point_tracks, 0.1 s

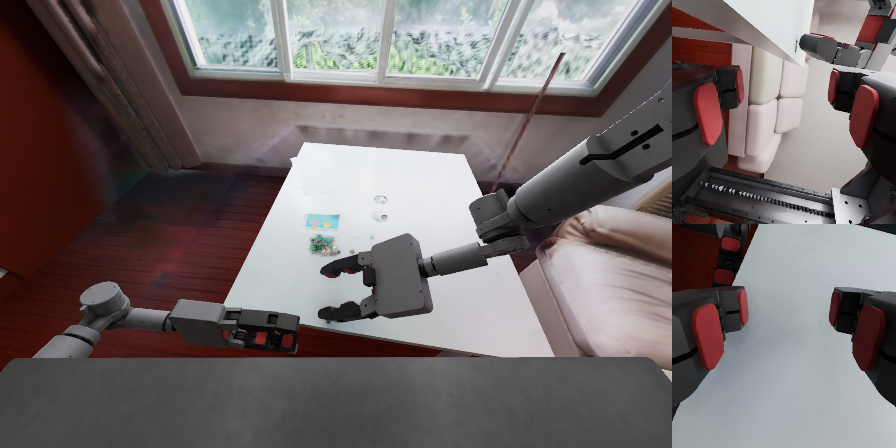R -26 202 661, -75 36 55, 2 -83 56, 106. L -118 300 618, 99 14 8, 16 -68 -71, 106. Base. Camera 665, 0 -67 -75
0: (360.9, 285.2, 0.595)
1: (326.2, 316.7, 0.626)
2: (328.0, 273.1, 0.697)
10: (247.2, 330.1, 0.609)
11: (292.8, 326.2, 0.574)
12: (291.8, 342.1, 0.663)
base: (0.000, 0.000, 0.000)

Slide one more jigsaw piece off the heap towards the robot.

0: (361.2, 286.1, 0.596)
1: (326.5, 317.6, 0.627)
2: (328.2, 273.9, 0.697)
10: (247.1, 330.1, 0.609)
11: (292.8, 326.2, 0.574)
12: (291.8, 342.1, 0.663)
base: (0.000, 0.000, -0.001)
